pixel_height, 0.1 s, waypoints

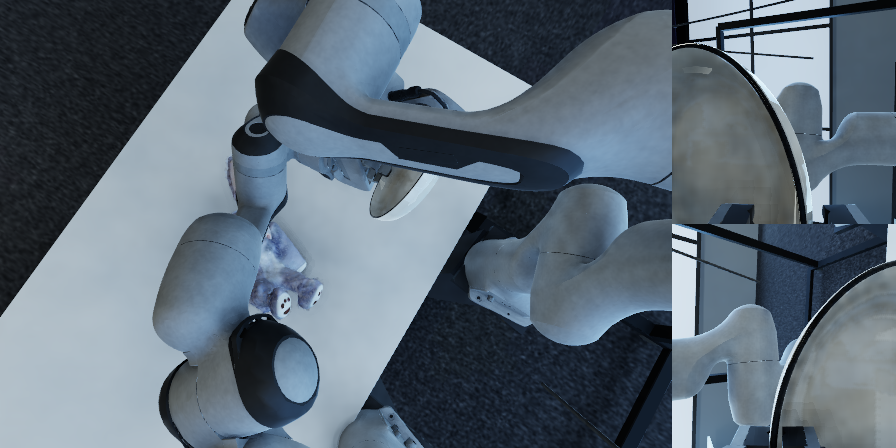R 134 513 163, 74 54 -41, -47 84 26, 5. L 92 674 185, 85 -24 -46, 21 97 -11, 32. Camera 918, 1 99 14, 100 -1 0

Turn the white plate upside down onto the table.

R433157407501500501495 L386175242499500499498
